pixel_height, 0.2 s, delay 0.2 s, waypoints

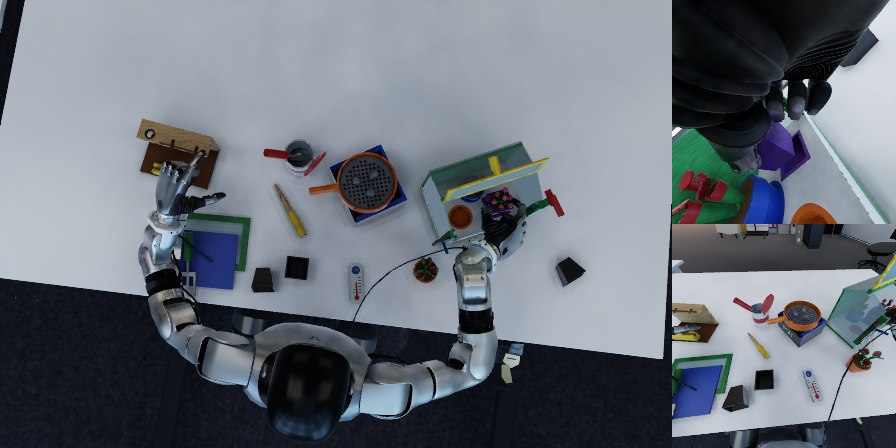R 319 1390 242, -17 55 82, -98 -7 -16, 40, tips -14 -71 135, -14 -124 133, 0 -81 80, 14 -82 76, 29 -85 72. L -233 1314 290, 86 16 49, -18 -80 57, 88, tips -18 36 135, -21 148 127, -1 80 80, 14 84 74, 31 84 74. Camera 1461, 0 99 15, 100 0 0

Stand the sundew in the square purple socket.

R499206061499496499460t500500500i500500500 L211172147500501500500
